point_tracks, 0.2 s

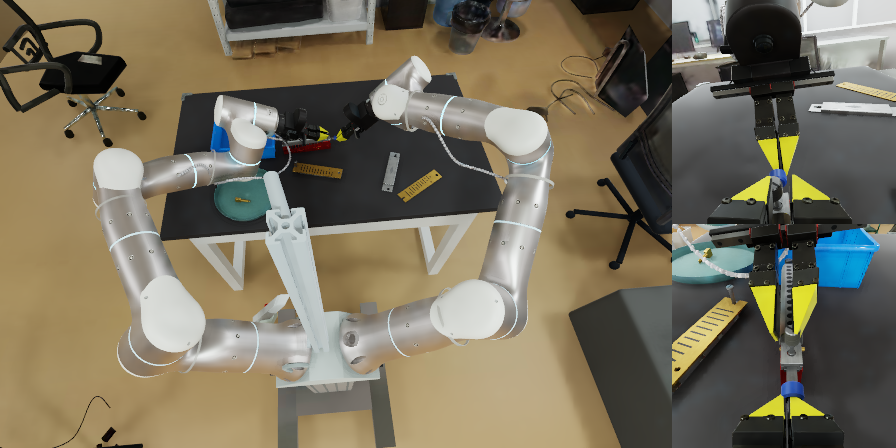R 17 -326 1307, -69 44 58, -15 -86 48, 0. L -47 -333 1278, 89 9 44, 8 93 -36, 10. Camera 1036, -2 -48 -88
0: (363.9, 117.3, 1.238)
1: (340.9, 139.1, 1.302)
2: (340.1, 135.1, 1.312)
10: (292.2, 126.2, 1.225)
11: (323.5, 136.6, 1.273)
12: (322.9, 129.8, 1.283)

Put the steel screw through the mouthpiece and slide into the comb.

0: (364.0, 117.4, 1.238)
1: (340.9, 139.1, 1.302)
2: (340.1, 135.1, 1.312)
10: (292.3, 126.6, 1.227)
11: (323.5, 135.9, 1.277)
12: (323.1, 131.3, 1.284)
